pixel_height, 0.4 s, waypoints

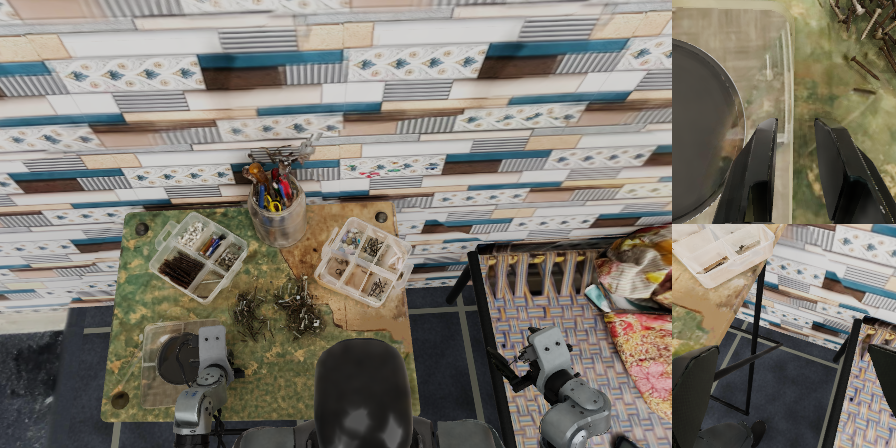R 321 904 224, -36 57 73, 91 4 42, 82. L -221 1081 243, -6 81 58, 100 1 9, 21. Camera 1095, 1 89 45, 100 -1 0

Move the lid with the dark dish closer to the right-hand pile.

R513342191500500500500 L222354011500500501479
